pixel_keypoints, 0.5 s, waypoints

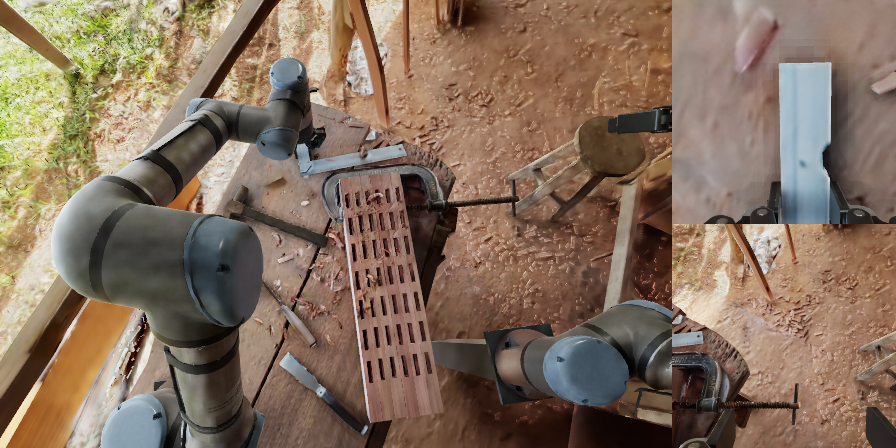R 467 -157 546, -6 -19 98, 99 -9 5, 88. L -94 -202 992, 0 31 95, 98 -18 6, 35. Camera 897, 0 -31 -95

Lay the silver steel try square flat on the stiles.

R874336500 L462353486471389486463391488
